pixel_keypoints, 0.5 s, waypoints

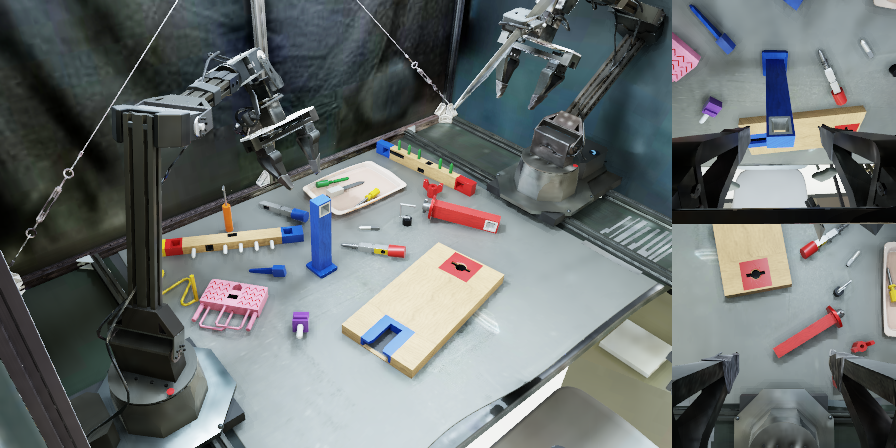R 337 -235 1064, -35 88 32, -62 -47 63, 63. L -62 -87 1052, 38 88 30, 71 -48 51, 58. Camera 755, 0 -80 -60

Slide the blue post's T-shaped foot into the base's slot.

R706221498696326499660305499 L455421551491497539463519542
